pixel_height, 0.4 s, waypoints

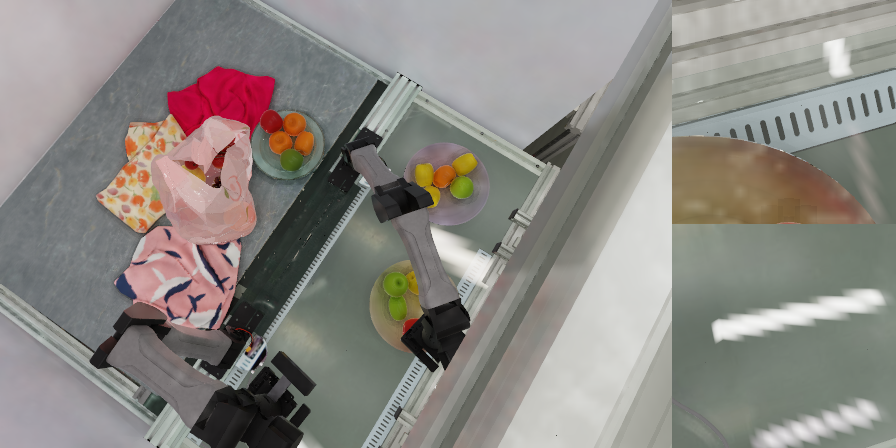R -143 852 -259, 18 97 -19, 74 -26 -61, 74. L 200 984 -82, 8 95 -29, -73 -14 -67, 61. Camera 1053, 0 98 19, 100 0 0

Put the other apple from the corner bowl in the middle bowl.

R267424202500500500500 L417330061501499499512
